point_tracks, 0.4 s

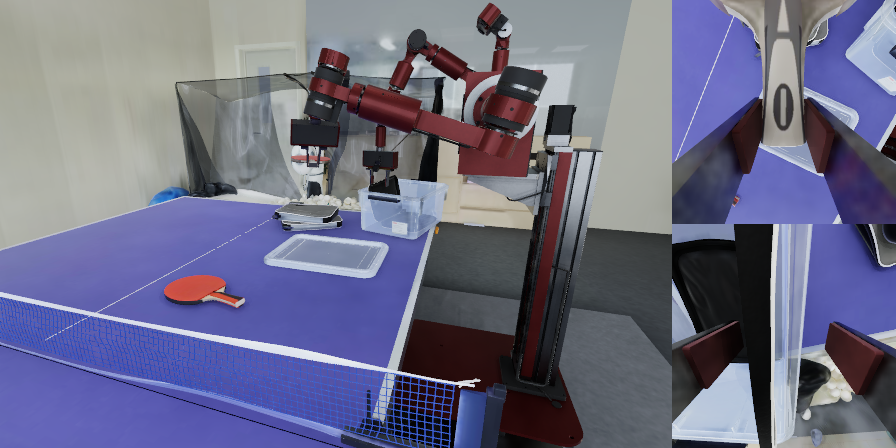R 201 -191 1673, 1 96 29, -83 -16 53, 70. L -81 -215 1264, -9 79 60, 99 2 13, 30. Camera 482, 0 -96 -29
0: (380.1, 156.6, 1.638)
1: (388.2, 183.8, 1.649)
2: (370.8, 181.9, 1.697)
10: (314.9, 130.0, 1.192)
11: (320.0, 162.8, 1.268)
12: (305.8, 162.3, 1.261)

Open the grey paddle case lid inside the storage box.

0: (380.0, 161.4, 1.643)
1: (388.0, 188.4, 1.655)
2: (370.7, 186.3, 1.703)
10: (314.8, 130.0, 1.192)
11: (315.7, 162.7, 1.266)
12: (310.0, 162.4, 1.263)
